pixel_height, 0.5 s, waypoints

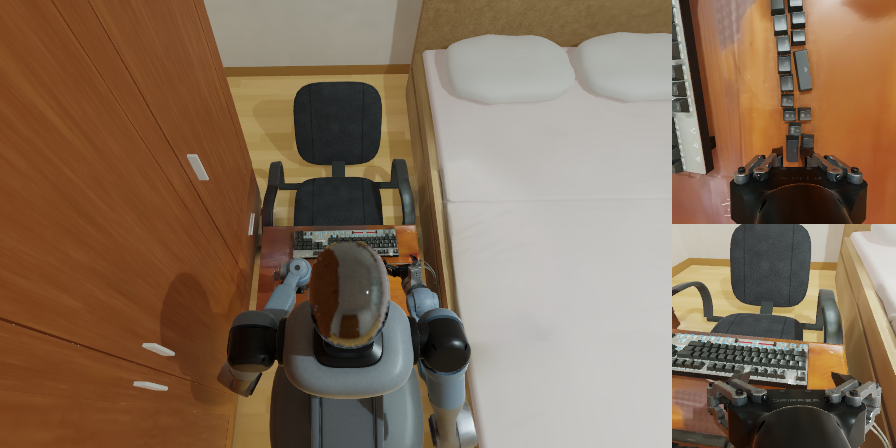R 215 1386 578, -14 60 79, 99 2 16, 104. L -170 1509 505, -9 98 17, -4 17 -98, 23. Camera 1526, -1 89 46, 100 1 0

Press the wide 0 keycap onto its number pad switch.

L299285017500500501486
